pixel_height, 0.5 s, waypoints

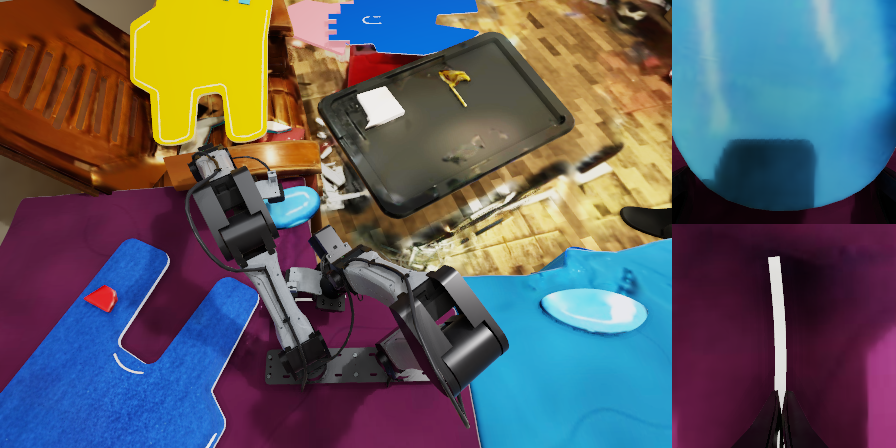R -59 824 254, -42 91 -1, 0 2 100, 4. L -214 824 488, 31 94 10, 28 1 -96, 97. Camera 838, -2 88 48, 100 2 0

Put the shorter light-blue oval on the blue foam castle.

R317298014500500500496 L267214014499499497501
